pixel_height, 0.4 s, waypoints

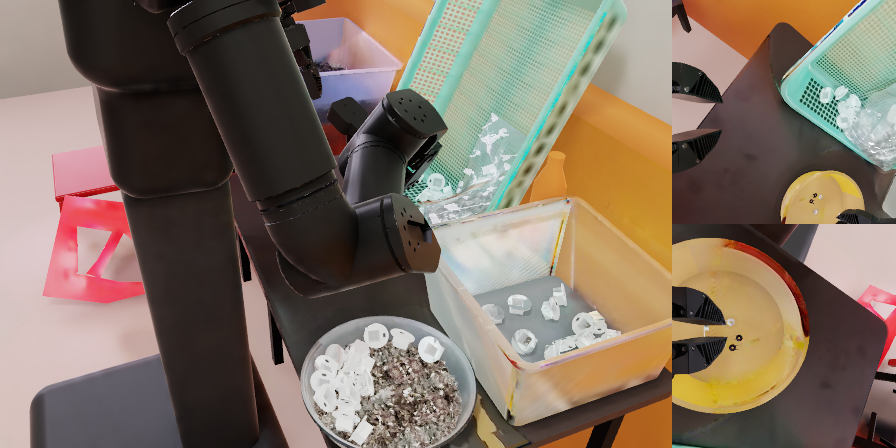R 20 617 881, -36 87 34, 69 0 72, 11. L -57 532 1205, 39 88 -29, -60 0 -80, 27. Camera 686, 0 58 81, 100 0 0

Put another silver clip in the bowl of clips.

R357218081500509500489 L303119141498519498501
